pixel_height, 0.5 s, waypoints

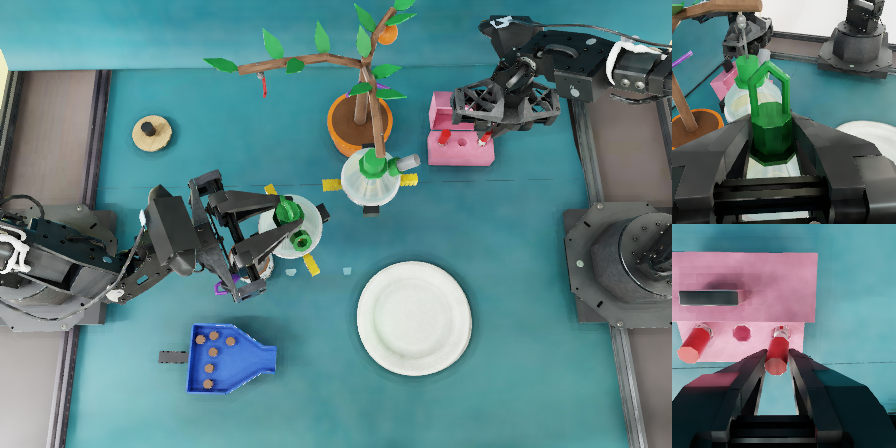R 252 725 355, 0 100 -1, 100 0 -1, 14. L -56 561 166, 90 14 41, 41 4 -91, 24. Camera 796, 0 97 26, 100 0 0

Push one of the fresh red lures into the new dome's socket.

R487130137510496504486 L289212234500500500476
